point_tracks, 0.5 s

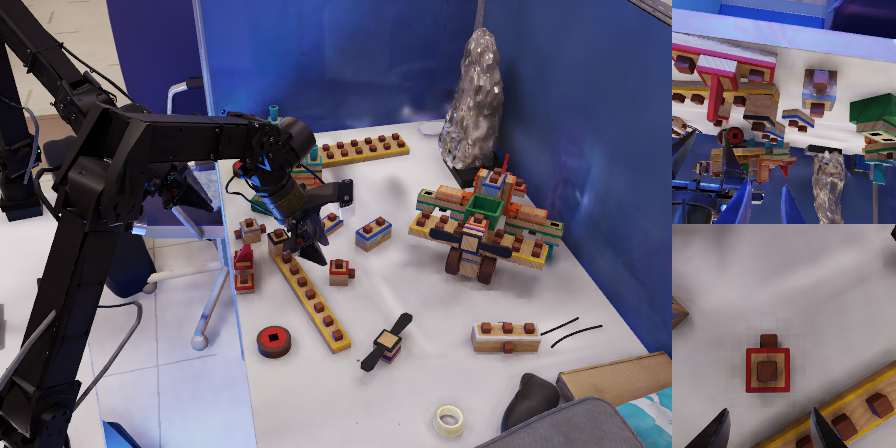R -22 43 1018, 49 70 52, -4 61 -79, 46. L -213 -36 1034, 72 48 50, -25 -50 83, 20. Camera 740, 0 -78 -63
0: (282.5, 196.9, 0.956)
1: (323.3, 237.4, 1.044)
2: (321.0, 263.7, 0.992)
10: (142.9, 164.1, 0.974)
11: (205.6, 196.9, 1.051)
12: (207.5, 208.2, 1.018)

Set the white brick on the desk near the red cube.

0: (317.8, 210.0, 0.915)
1: (365.7, 246.2, 0.998)
2: (365.9, 274.6, 0.946)
10: (142.8, 164.2, 0.974)
11: (205.6, 196.9, 1.051)
12: (207.5, 208.4, 1.018)
